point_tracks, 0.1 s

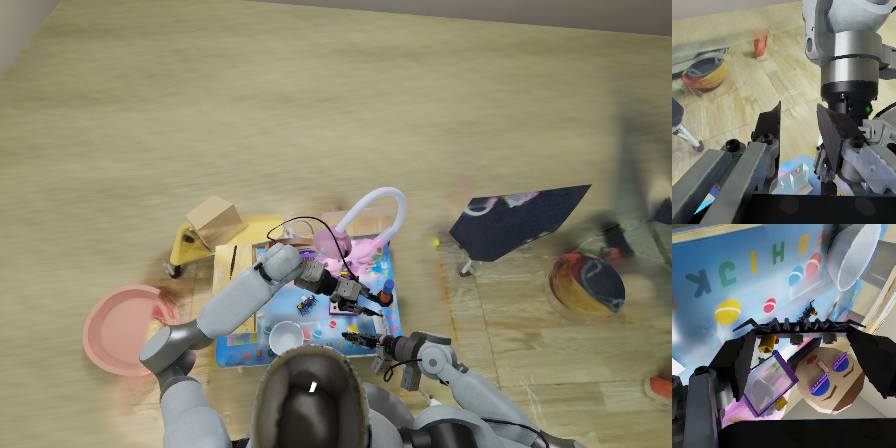R 49 337 1163, -68 1 73, -72 -22 -66, 69. L 122 229 1024, 87 45 21, -36 87 -35, 27. Camera 1288, -1 -47 -88
0: (382.9, 344.3, 1.075)
1: (362.2, 335.8, 1.193)
2: (342.0, 335.1, 1.134)
10: (342.9, 291.6, 1.000)
11: (379.1, 318.4, 1.016)
12: (384.8, 301.8, 1.033)

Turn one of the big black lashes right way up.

0: (378.5, 345.9, 1.079)
1: (357.5, 334.6, 1.192)
2: (340.7, 337.7, 1.146)
10: (342.9, 291.7, 1.000)
11: (379.1, 318.7, 1.016)
12: (384.9, 301.7, 1.033)
